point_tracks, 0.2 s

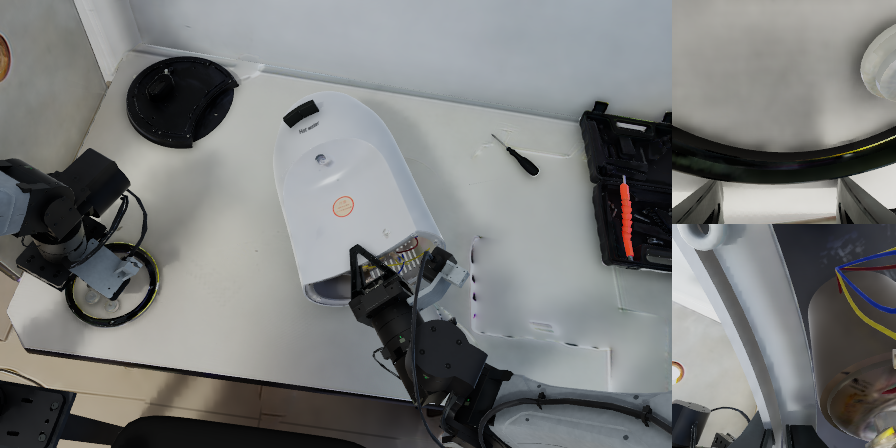R 32 42 617, -42 -76 49, 40 33 86, 7. L -410 53 722, -41 29 87, -42 79 -46, 57. Camera 720, 11 -46 -88
0: (405.5, 336.6, 0.559)
1: (356.8, 253.1, 0.606)
2: (364.1, 258.6, 0.629)
10: (60.6, 237.7, 0.618)
11: (51.1, 279.6, 0.704)
12: (85.2, 238.3, 0.740)

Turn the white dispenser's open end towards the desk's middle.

0: (356.9, 341.0, 0.554)
1: (335.6, 250.9, 0.612)
2: (341.7, 256.9, 0.628)
10: (61.3, 239.9, 0.624)
11: (50.7, 280.8, 0.709)
12: (84.6, 240.7, 0.745)
